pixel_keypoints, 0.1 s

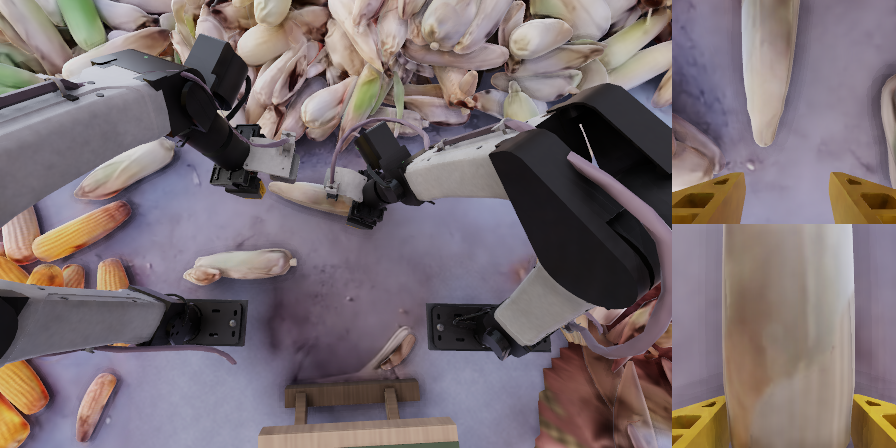R 42 -43 652, -38 16 91, 22 -94 25, 56. L -132 -86 533, 27 25 93, -15 97 -22, 41. Camera 660, -1 -23 -97

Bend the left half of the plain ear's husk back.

R569445494534492495536446491 L407392524442461519445419519
